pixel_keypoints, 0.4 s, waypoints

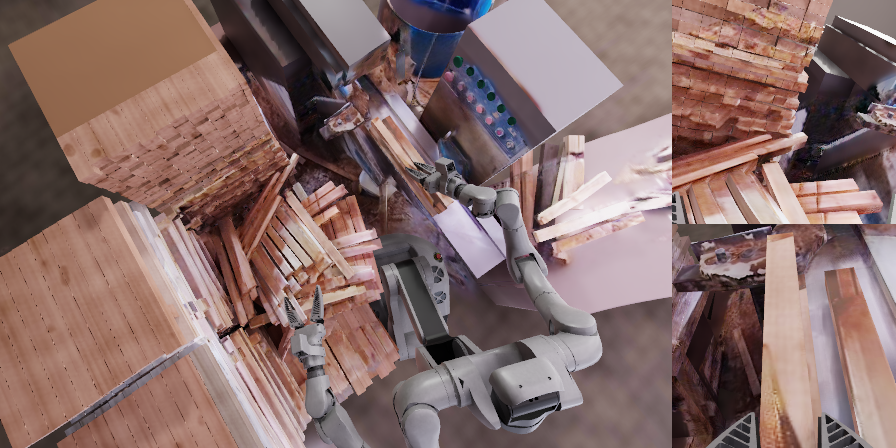R 305 -226 1184, -49 -47 74, 83 -49 24, 34. L -119 244 1034, -22 -84 49, 89 -38 -26, 119. Camera 1208, 0 -18 -98

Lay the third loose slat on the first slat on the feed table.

R608420508584407511588403503 L472656500483594500450613500
